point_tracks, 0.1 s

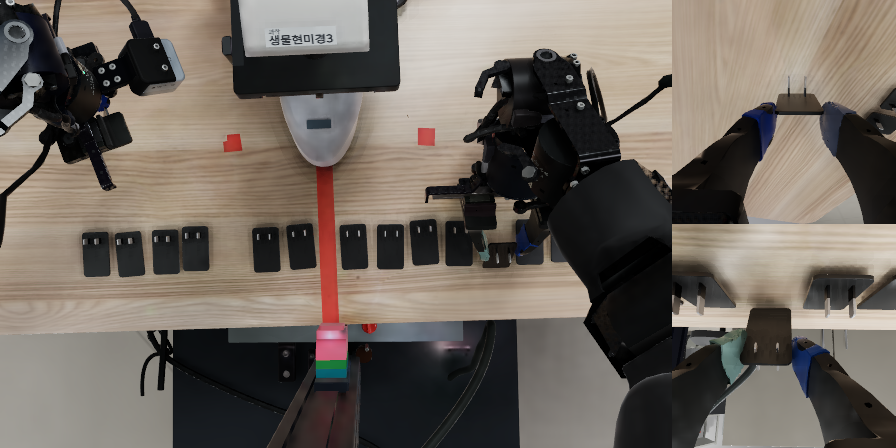R 174 27 674, 4 69 73, 100 -3 -3, 29. L -233 -103 649, -3 8 100, 37 93 -6, 29. Camera 714, -3 -5 -100
0: (520.3, 164.2, 0.587)
1: (477.9, 250.8, 0.675)
2: (524.6, 249.2, 0.673)
10: (58.7, 88.0, 0.530)
11: (114.9, 144.5, 0.648)
12: (98.2, 100.4, 0.651)

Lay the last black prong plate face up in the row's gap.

0: (520.0, 164.2, 0.588)
1: (471.4, 250.8, 0.676)
2: (530.7, 248.9, 0.674)
10: (61.4, 104.1, 0.528)
11: (119.0, 144.3, 0.649)
12: (100.1, 104.0, 0.648)
